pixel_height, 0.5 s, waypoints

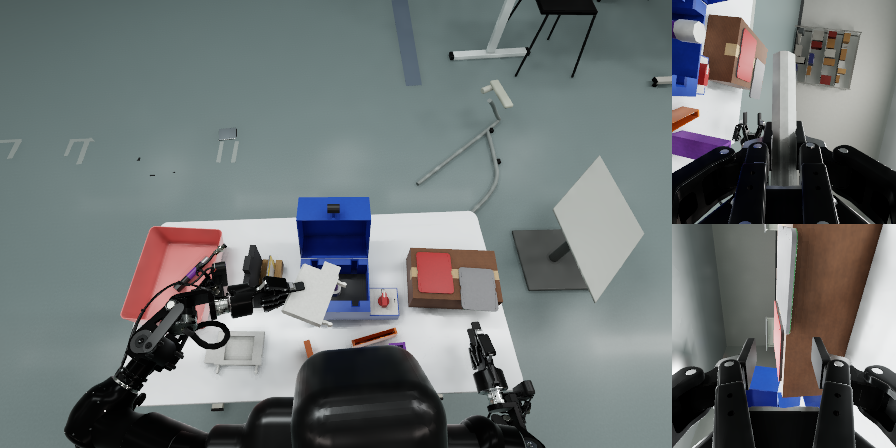R 370 1053 257, -9 12 99, 4 99 -12, 48. L -99 866 308, 94 22 27, 18 -97 16, 19. Camera 1157, -1 87 49, 100 1 0

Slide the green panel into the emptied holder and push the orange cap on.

R485324096506514503501 L299289291500500500481
